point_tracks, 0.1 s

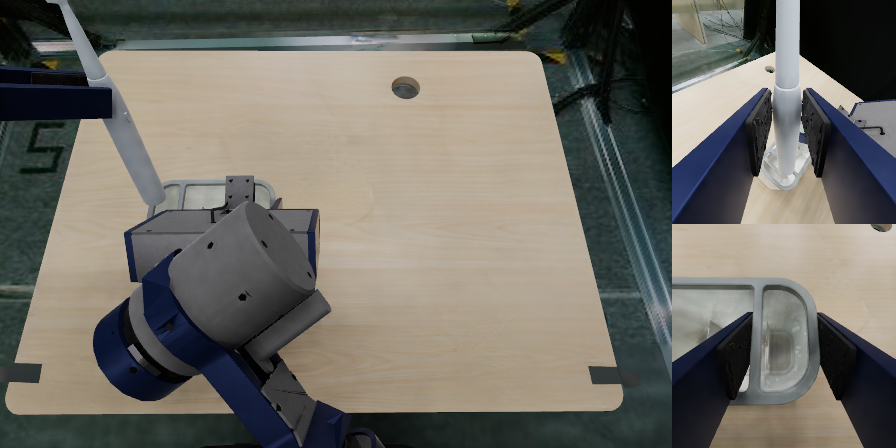R -93 -16 502, 0 -26 97, 100 -1 0, 40. L -213 -111 357, 75 -17 64, 59 59 -54, 21. Camera 579, 1 -38 -93
0: (236.0, 239.3, 0.386)
1: (234.3, 210.7, 0.502)
2: (283.9, 210.4, 0.502)
10: (-110.6, 89.6, 0.280)
11: (96.4, 105.7, 0.345)
12: (83.4, 85.5, 0.368)

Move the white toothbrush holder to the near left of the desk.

0: (232.5, 241.1, 0.385)
1: (248.0, 211.9, 0.501)
2: (264.6, 211.9, 0.501)
10: (-110.6, 89.6, 0.280)
11: (92.9, 100.2, 0.351)
12: (86.6, 90.4, 0.362)
